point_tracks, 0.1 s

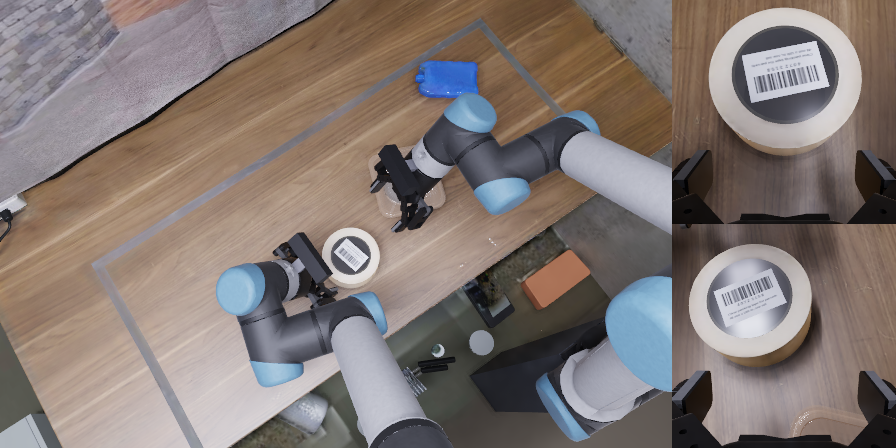R 97 -29 1193, -44 52 73, -43 -84 34, 85. L -32 95 1196, 41 -2 91, 57 78 -24, 85. Camera 1252, 0 -29 -96
0: (418.3, 173.2, 1.105)
1: (397.9, 231.5, 1.175)
2: (373.4, 187.2, 1.211)
10: (290.6, 278.6, 1.087)
11: (335.2, 294.1, 1.184)
12: (304.9, 251.1, 1.209)

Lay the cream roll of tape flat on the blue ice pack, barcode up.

0: (413.6, 190.0, 1.096)
1: (398.2, 246.5, 1.173)
2: (367.1, 203.8, 1.199)
10: (290.6, 278.7, 1.087)
11: (335.1, 294.0, 1.184)
12: (304.8, 251.1, 1.209)
